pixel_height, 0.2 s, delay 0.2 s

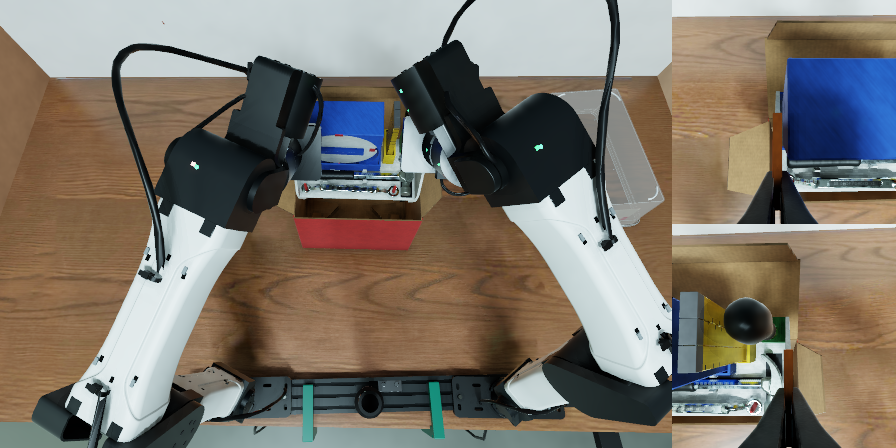R 126 465 311, 3 78 63, 100 0 -4, 4. L -74 469 310, 2 75 66, 100 0 -4, 4. Camera 820, -2 93 37, 100 2 0

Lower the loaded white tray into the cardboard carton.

R431146344499501502496 L293153335497500500496
